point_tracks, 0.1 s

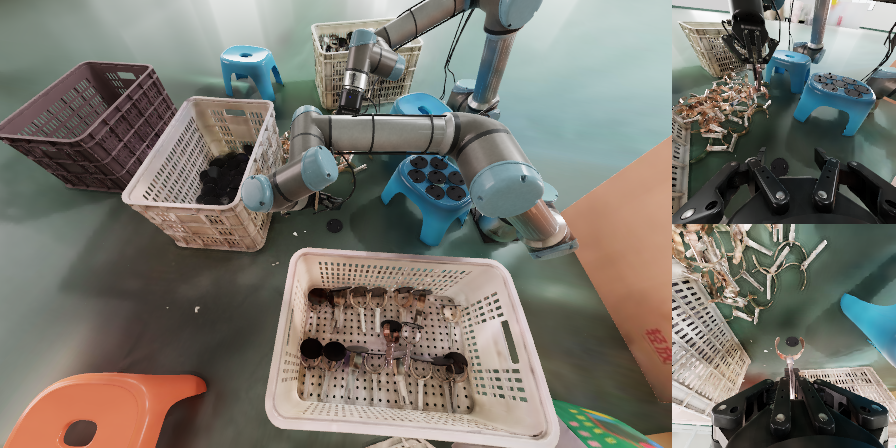R 22 -272 836, -19 91 37, 97 24 -9, 8. L -20 -86 762, 45 -8 89, 81 46 -37, 78. Camera 837, 0 -52 -85
0: (349.8, 107.1, 0.792)
1: (338.3, 144.1, 0.837)
2: (346.3, 145.9, 0.835)
10: (308.3, 195.6, 0.655)
11: (342.3, 203.1, 0.743)
12: (317.3, 190.2, 0.780)

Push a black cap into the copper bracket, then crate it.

0: (351.1, 97.2, 0.786)
1: (339.7, 133.8, 0.797)
2: (345.7, 134.9, 0.795)
10: (310.6, 216.5, 0.766)
11: (339.5, 222.1, 0.855)
12: (319.1, 207.2, 0.889)
